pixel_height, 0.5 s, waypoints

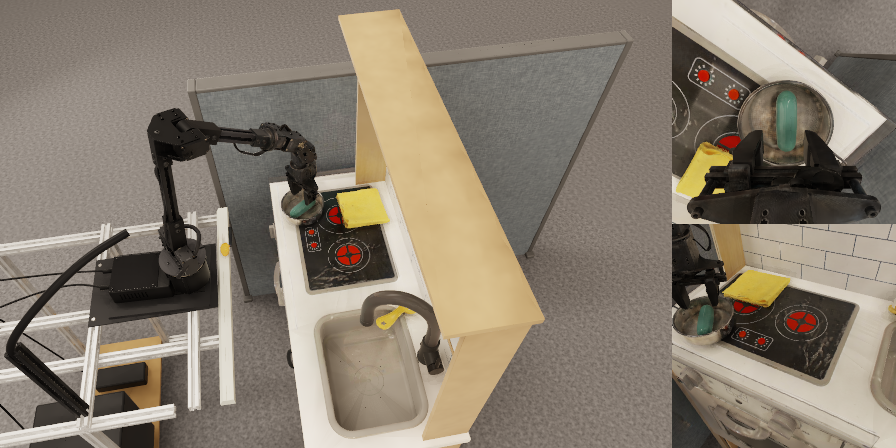R -81 881 783, 3 100 2, -71 1 71, 39. Camera 942, -1 78 62, 100 1 0

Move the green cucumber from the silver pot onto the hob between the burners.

R303206019498500503496
